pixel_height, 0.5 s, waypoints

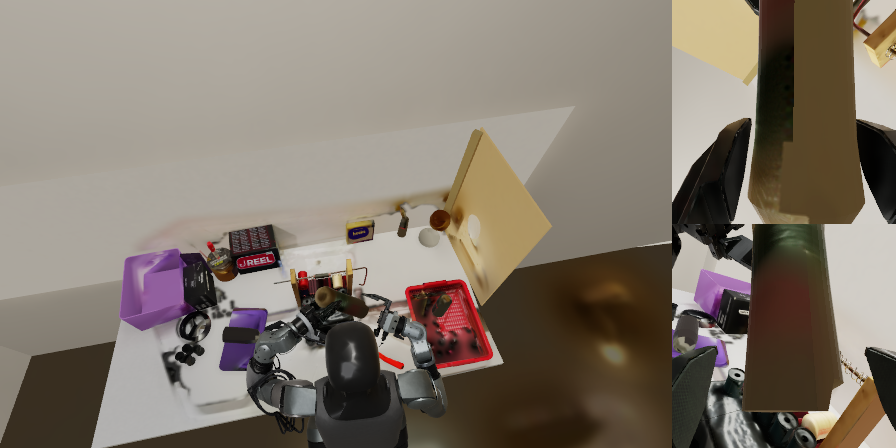R 51 992 372, -93 -13 35, 37 -37 85, 81. L -30 937 379, 73 10 68, -57 64 52, 59. Camera 1238, -2 83 56, 100 2 0

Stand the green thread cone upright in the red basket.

R357307247501500500501 L334300298500500500459
